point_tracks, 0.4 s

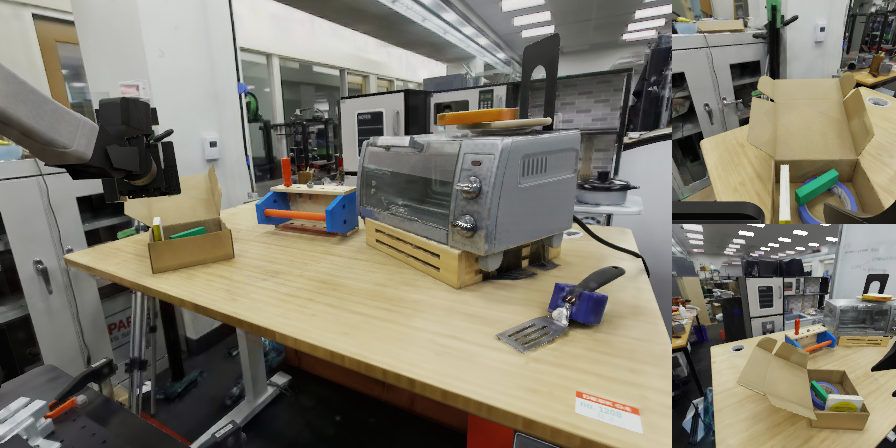R -377 -56 727, -39 -3 92, 91 -15 38, 74. Camera 289, -6 -96 -27
0: (141.3, 193.3, 0.616)
1: (120.5, 198.9, 0.709)
2: (172.8, 193.0, 0.745)

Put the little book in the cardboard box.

0: (140.7, 191.1, 0.614)
1: (119.5, 196.6, 0.706)
2: (171.9, 190.4, 0.742)
